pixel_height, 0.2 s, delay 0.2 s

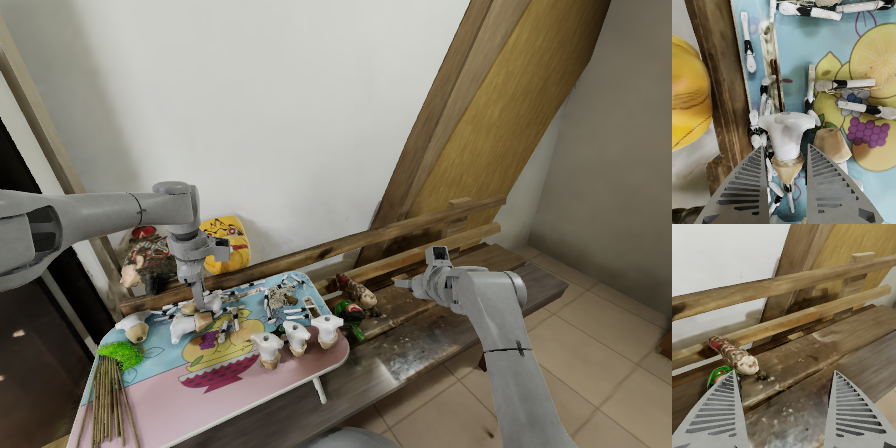R 248 574 629, 0 65 76, 100 1 -1, 119. L -399 587 584, -15 98 10, 35 14 -93, 53. Base. Camera 640, 0 50 87, 100 0 0

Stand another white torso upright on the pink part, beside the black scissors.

R417283065500500500500 L202297049501500500499 B500500500
